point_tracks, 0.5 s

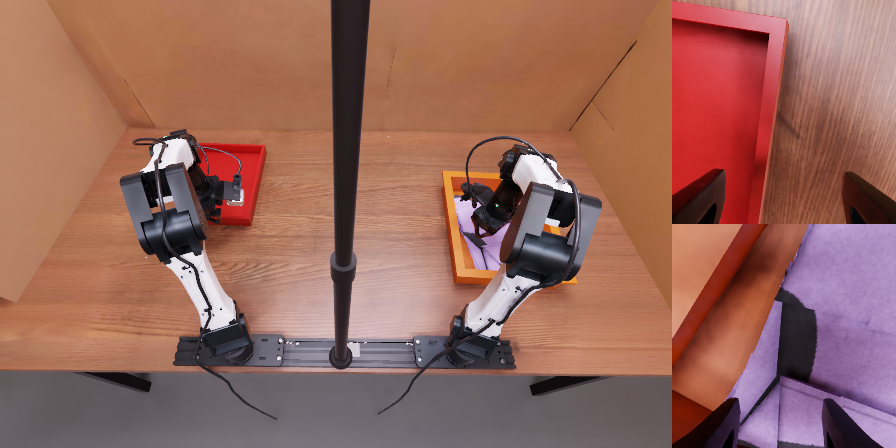R 386 15 890, 1 55 84, 81 -49 32, 39. L -322 -34 929, 9 50 86, 9 86 -50, 55. Camera 845, 0 -55 -84
0: (503.9, 201.7, 0.790)
1: (477.4, 235.4, 0.880)
2: (492.9, 224.1, 0.899)
10: (197.5, 184.8, 0.825)
11: (215.5, 223.2, 0.910)
12: (218.0, 199.9, 0.948)

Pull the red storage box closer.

0: (503.8, 201.6, 0.790)
1: (477.5, 235.3, 0.881)
2: (492.6, 224.2, 0.899)
10: (201.4, 178.8, 0.841)
11: (212.3, 219.2, 0.920)
12: (218.5, 197.4, 0.962)
